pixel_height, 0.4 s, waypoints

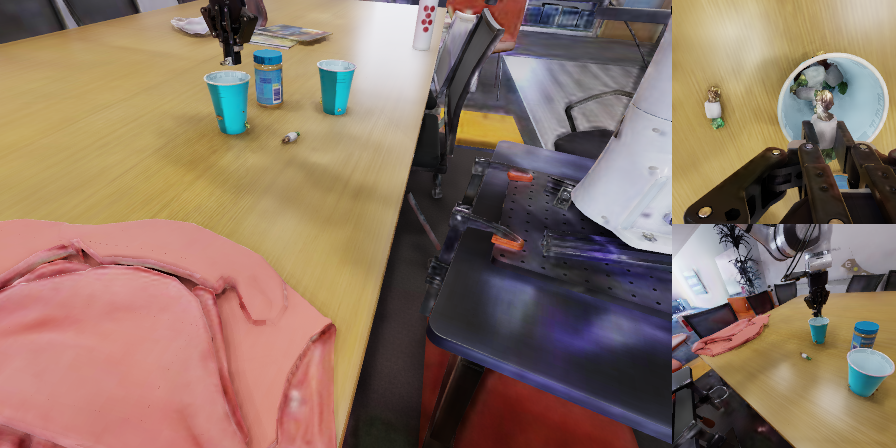R -203 216 846, -1 100 -2, -84 0 55, 18. Camera 378, 3 60 80, 100 -5 0

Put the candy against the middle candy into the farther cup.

R226062150502501499529
